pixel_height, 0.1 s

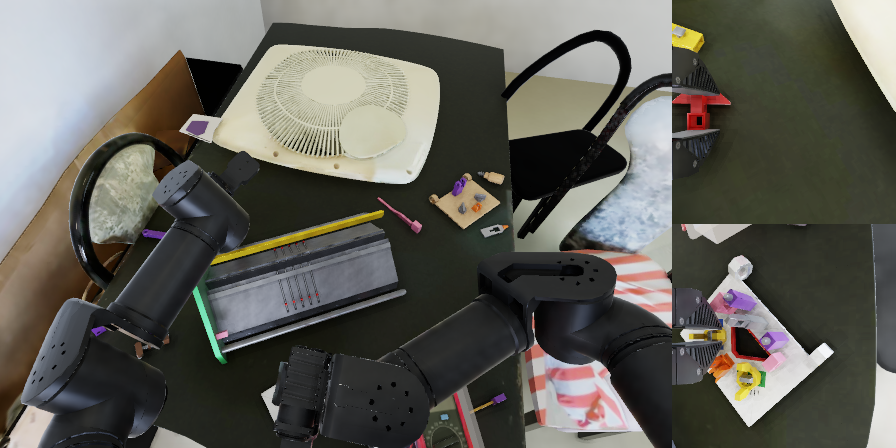R -37 708 156, 5 97 25, -98 0 19, 11. L -255 716 523, -18 87 46, 74 42 -53, 33. Camera 750, 0 82 58, 100 0 0

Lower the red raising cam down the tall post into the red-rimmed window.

R315383041500500500499 L226219031499499500467
